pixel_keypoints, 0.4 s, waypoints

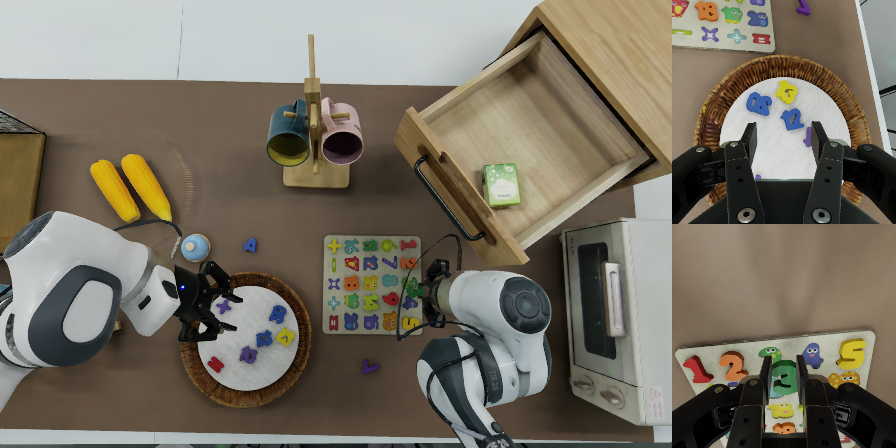R 192 147 793, -14 13 98, -12 98 -15, 24. L -193 168 680, 49 46 74, -12 88 -46, 49. Camera 859, 0 -15 -99

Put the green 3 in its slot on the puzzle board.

R606599534582587526581600531 L381610578420668566437615549
